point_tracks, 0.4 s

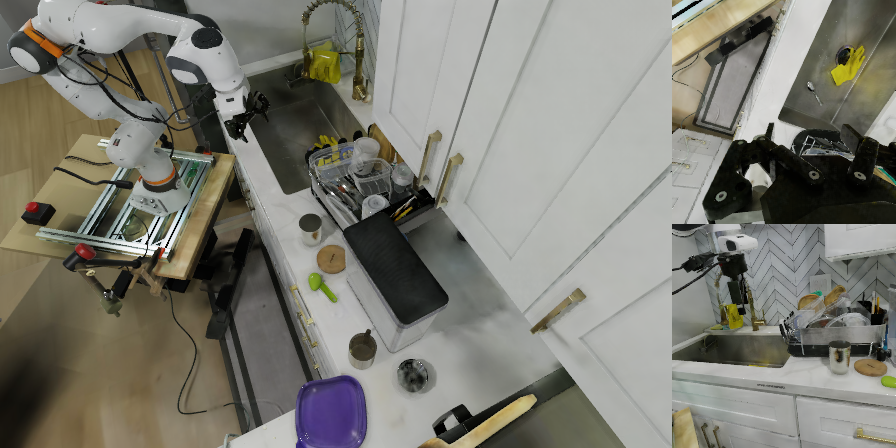R -244 -284 1233, 16 42 89, 63 -74 24, 84. Camera 1092, -1 -56 -83
0: (241.9, 104.2, 1.126)
1: (244.4, 143.0, 1.220)
2: (267.7, 119.8, 1.245)

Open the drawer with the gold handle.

0: (244.0, 121.2, 1.105)
1: (245.6, 160.1, 1.197)
2: (271.0, 137.7, 1.222)
